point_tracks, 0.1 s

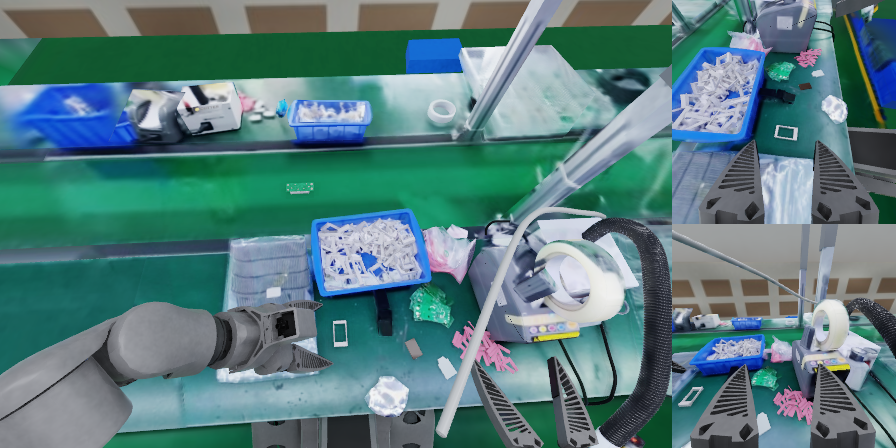R 285 225 440, -2 -68 74, 100 1 3, 119. L -31 219 548, 51 29 81, 20 87 -44, 99. Camera 651, 1 -46 -89
0: (560.7, 463.8, 0.352)
1: (471.5, 365.3, 0.438)
2: (556.6, 364.5, 0.442)
10: (280.2, 336.1, 0.451)
11: (326.2, 367.0, 0.522)
12: (315.6, 303.9, 0.575)

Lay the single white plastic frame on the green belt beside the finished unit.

10: (283.9, 331.1, 0.453)
11: (327.2, 364.2, 0.524)
12: (318.6, 301.4, 0.577)
